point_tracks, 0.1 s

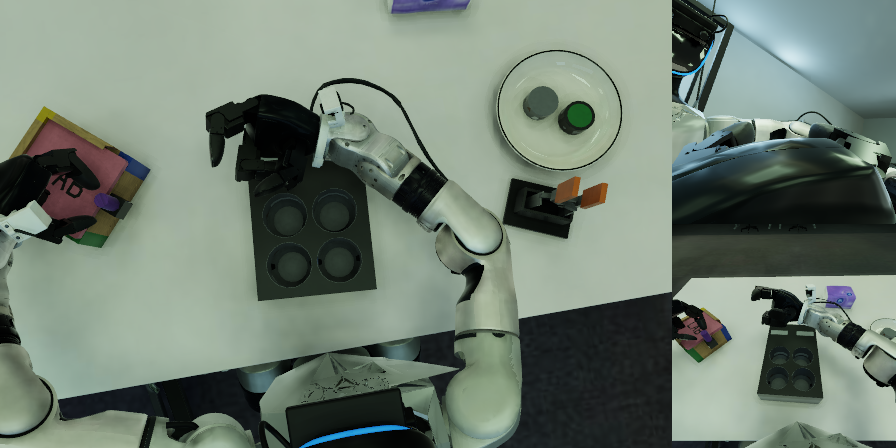R -106 -54 568, -31 65 -69, -82 -56 -15, 47, tips -31 57 130, -31 112 124, -56 44 53. L -315 -28 681, 65 15 75, 6 -99 15, 33, tips 24 62 122, 29 107 124, 53 40 49. Camera 780, 0 -12 -99
0: (280.3, 115.7, 0.651)
1: (263.1, 190.8, 0.573)
2: (210.4, 155.1, 0.563)
3: (-0.031, 0.057, 0.130)
4: (-0.031, 0.112, 0.124)
5: (-0.056, 0.044, 0.053)
10: (-16.9, 181.9, 0.592)
11: (92.8, 181.6, 0.686)
12: (87.5, 222.4, 0.677)
13: (0.024, 0.062, 0.122)
14: (0.029, 0.107, 0.124)
15: (0.053, 0.040, 0.049)

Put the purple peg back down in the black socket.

0: (281.3, 114.9, 0.650)
1: (267.2, 190.8, 0.571)
2: (208.0, 150.1, 0.560)
10: (-39.2, 178.2, 0.571)
11: (77.8, 172.9, 0.664)
12: (71.8, 222.1, 0.656)
13: (0.025, 0.062, 0.123)
14: (0.030, 0.108, 0.124)
15: (0.053, 0.041, 0.049)
